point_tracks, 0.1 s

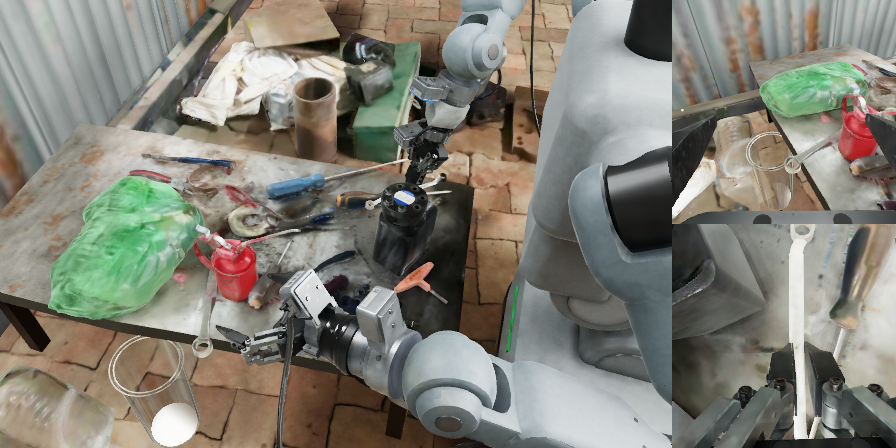R 147 -70 1157, -30 77 56, -47 -63 61, 9. L -121 100 751, -81 -21 55, 56 -57 60, 101. Camera 859, 0 -69 -72
0: (432.3, 138.3, 1.089)
1: (412.9, 193.6, 1.148)
2: (404.9, 184.9, 1.166)
10: (315.5, 328.9, 0.684)
11: (272.3, 271.3, 0.787)
12: (211.3, 332.1, 0.715)

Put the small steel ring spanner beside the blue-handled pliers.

0: (416.1, 135.0, 1.096)
1: (395.6, 187.9, 1.159)
2: (390.7, 181.9, 1.172)
